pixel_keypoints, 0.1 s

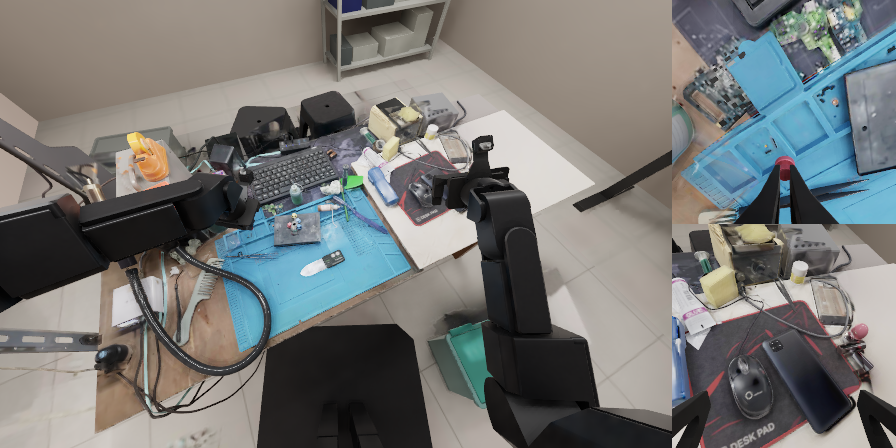R 282 -106 525, 6 -47 88, 99 -10 -12, 99. L -228 4 583, 2 41 91, 99 14 -9, 6. Base. Camera 565, 0 -48 -87

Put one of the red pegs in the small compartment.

R646461500594437500647428500 L390470513414504511407503510 B500500500
